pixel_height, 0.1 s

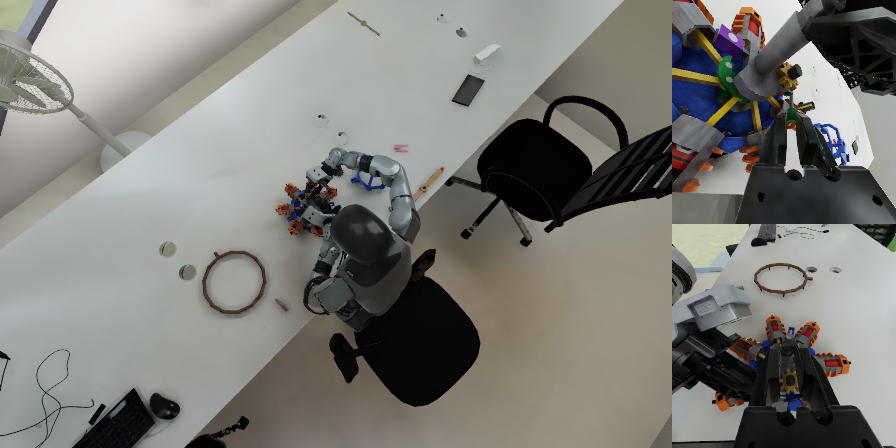R -103 1091 451, -62 49 -61, -70 1 71, 13. L -49 1144 446, -21 44 87, 52 -71 48, 9. Camera 1235, -1 95 30, 100 1 0

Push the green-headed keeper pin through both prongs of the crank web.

R308196145500500500487 L321202090499497500491
